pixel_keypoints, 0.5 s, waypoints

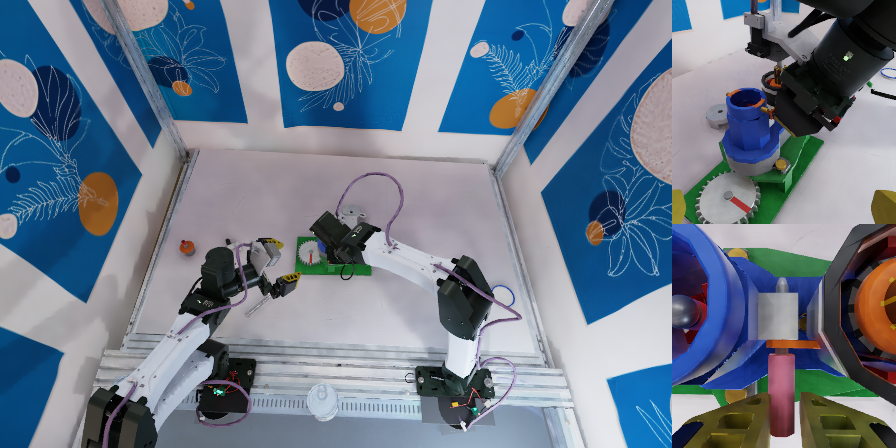R 20 76 988, -4 8 100, 100 3 4, 11. L -122 92 880, 81 -30 50, 54 71 -45, 88. Camera 991, 3 -55 -84

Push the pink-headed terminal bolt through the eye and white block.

R510538502498538502515538503 L407582500463582498441530502
